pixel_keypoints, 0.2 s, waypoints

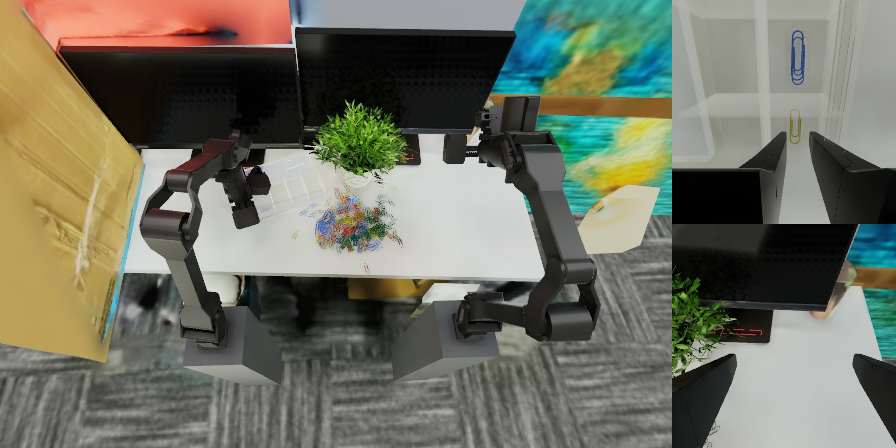R 319 -183 802, -2 -35 94, 100 -3 1, 86. L -256 -39 986, -2 49 87, 35 82 -45, 17. Camera 890, 2 -47 -88

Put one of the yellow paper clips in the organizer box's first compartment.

R662393500615382500663380500 L399439490410483493408470489
